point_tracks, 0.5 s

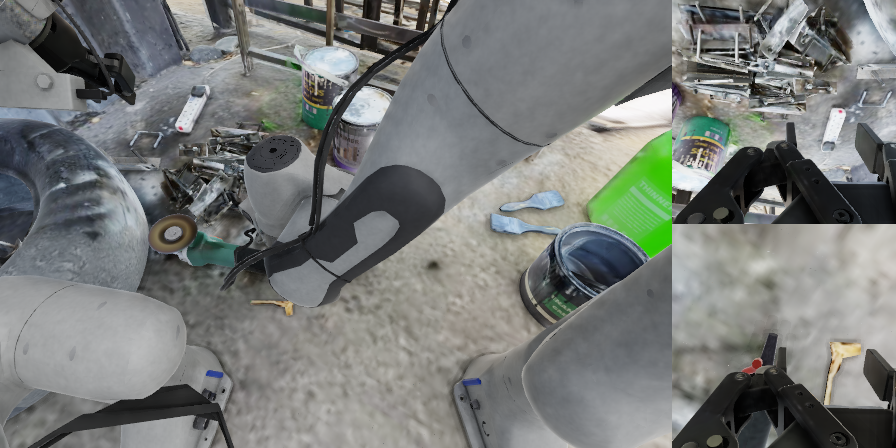R -80 108 675, -1 57 82, 3 82 -57, 62. L -352 -202 514, -1 12 99, -100 -5 -1, 50. Camera 701, -1 -57 -82
0: (291.5, 246.4, 0.576)
1: (297.9, 258.5, 0.698)
2: (296.5, 294.8, 0.652)
10: (46.9, 45.3, 0.395)
11: (90.5, 94.6, 0.514)
12: (135.1, 97.1, 0.515)

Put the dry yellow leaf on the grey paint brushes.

0: (280.1, 279.0, 0.598)
1: (289.8, 285.3, 0.720)
2: (287.3, 322.4, 0.673)
10: (46.9, 45.3, 0.395)
11: (90.5, 94.5, 0.514)
12: (135.1, 97.1, 0.515)
